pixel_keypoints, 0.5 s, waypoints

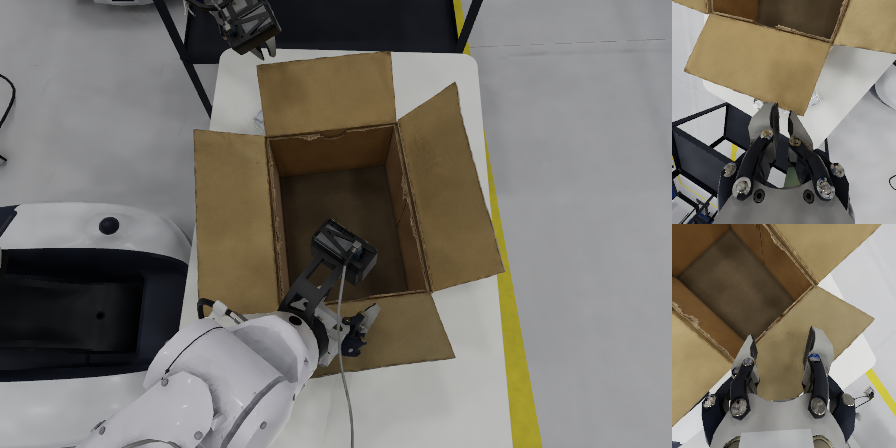R 16 107 565, 43 -13 89, 80 52 -31, 61. L -112 -276 690, 38 49 78, -88 44 15, 10. Camera 813, 0 -33 -94

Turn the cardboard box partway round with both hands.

R507605558532574537545585570 L404211466443310472452298479
